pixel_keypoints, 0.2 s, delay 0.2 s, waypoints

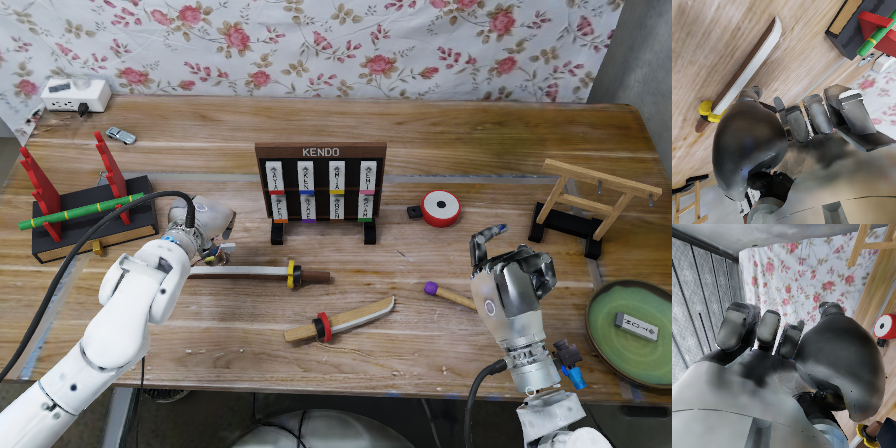R 258 24 741, 31 -63 71, 66 68 32, 35, tips 29 -136 246, 30 -181 245, 29 -143 144, 51 -138 138, 63 -148 117. L -202 39 931, -9 43 90, -5 -90 43, 25, tips -43 151 229, -41 186 228, -14 157 133, 6 160 130, 24 168 117. Camera 877, 0 -57 -82

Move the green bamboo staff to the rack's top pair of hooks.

R671617500665505499688545501t500500500i500500500l500500500 L347471492355495494355534492t499499500i499502501
